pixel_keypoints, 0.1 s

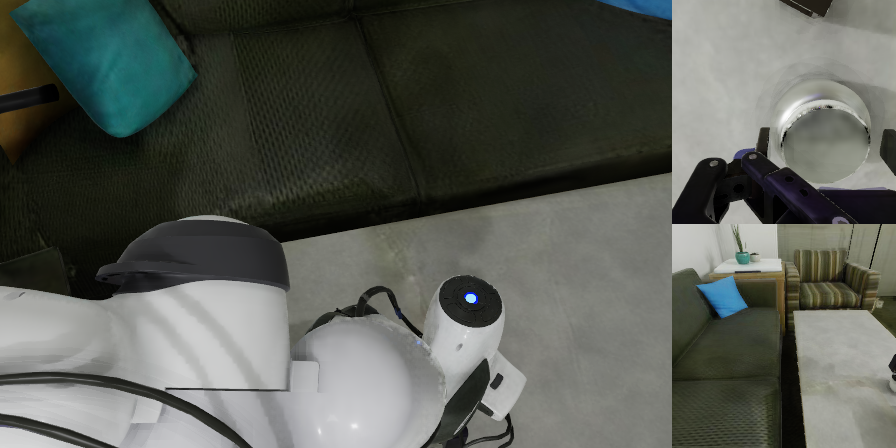R 149 272 1068, 0 56 83, -13 -82 56, 82. Camera 1093, 0 -56 -83

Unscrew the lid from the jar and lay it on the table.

R614733501611833500596729502
